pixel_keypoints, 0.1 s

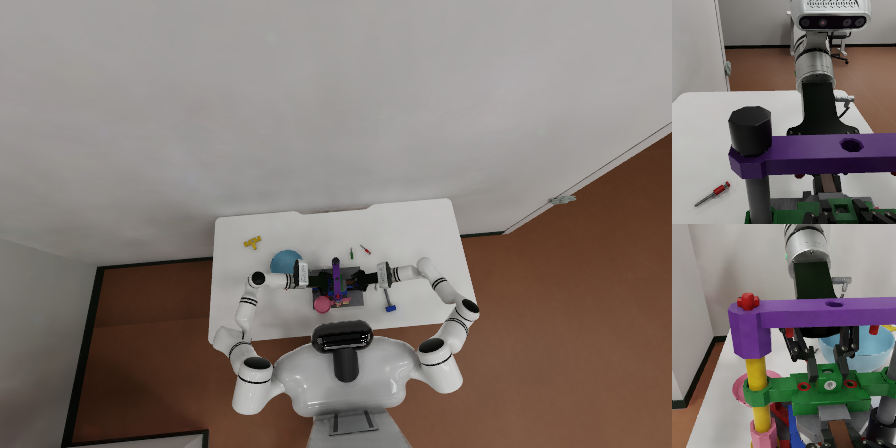R 61 246 1260, -86 25 45, -8 -93 36, 14. L -5 240 1230, 87 12 48, 8 93 -36, 22. Camera 1396, -1 -36 -93

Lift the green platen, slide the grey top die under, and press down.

R539580500514591502513584498 L472586500499590503498583497
